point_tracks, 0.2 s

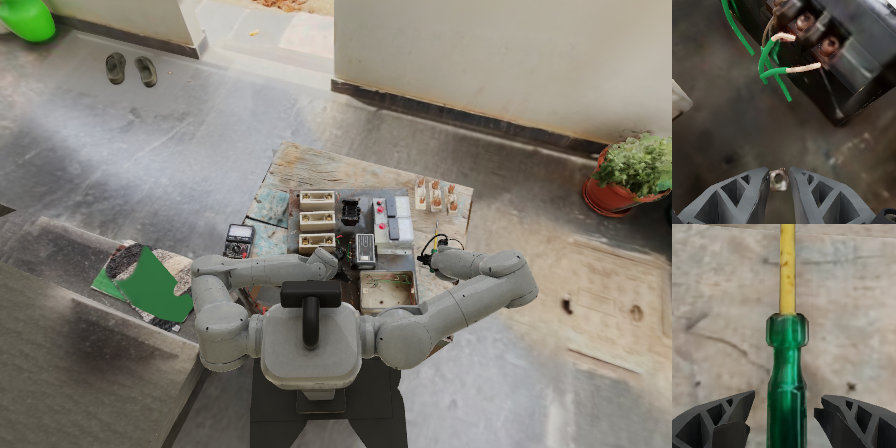R 364 146 1472, 6 8 99, 98 20 -8, 40. L 10 164 1432, 25 13 96, 77 58 -28, 10. Camera 1382, 2 -46 -89
0: (439.8, 263.7, 1.352)
1: (425.5, 261.3, 1.474)
2: (441.5, 264.6, 1.469)
10: (329.9, 268.3, 1.316)
11: (341.9, 271.6, 1.427)
12: (335.5, 266.5, 1.436)

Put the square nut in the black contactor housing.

0: (441.3, 261.5, 1.335)
1: (426.6, 259.3, 1.456)
2: (442.8, 262.6, 1.452)
10: (329.2, 268.1, 1.299)
11: (340.3, 270.7, 1.411)
12: (336.0, 267.3, 1.417)
